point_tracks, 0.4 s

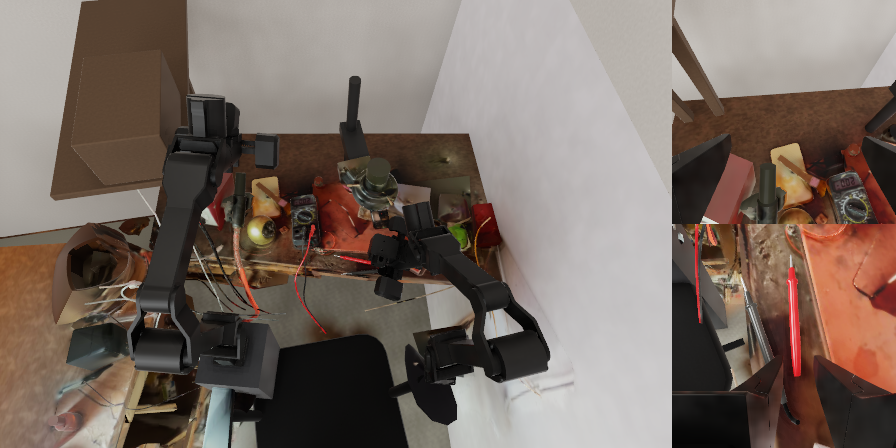R 101 88 981, -48 17 86, 25 -91 32, 20. L -195 -167 820, 6 -39 92, 100 9 -2, 86. Camera 949, 2 -47 -88
0: (409.9, 255.4, 0.879)
1: (376.2, 268.6, 0.975)
2: (379.8, 252.9, 0.988)
10: (219.8, 154.6, 0.709)
11: (264.9, 143.1, 0.819)
12: (212.7, 138.4, 0.821)

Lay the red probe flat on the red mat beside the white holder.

0: (408.3, 252.3, 0.878)
1: (375.6, 267.9, 0.974)
2: (378.2, 251.9, 0.987)
10: (219.8, 154.5, 0.709)
11: (265.0, 143.1, 0.819)
12: (212.7, 138.4, 0.821)
